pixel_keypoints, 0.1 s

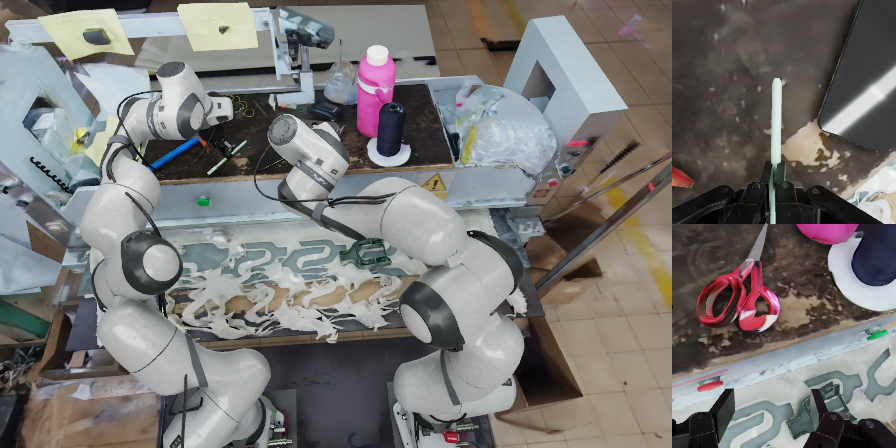R -30 -151 1127, 23 12 97, 96 15 -25, 66. L -342 -217 1218, 13 42 90, 81 48 -34, 6. Camera 1296, -1 -54 -84

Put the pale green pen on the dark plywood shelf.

R474428475474440477500441479 L376356502392394504389391501
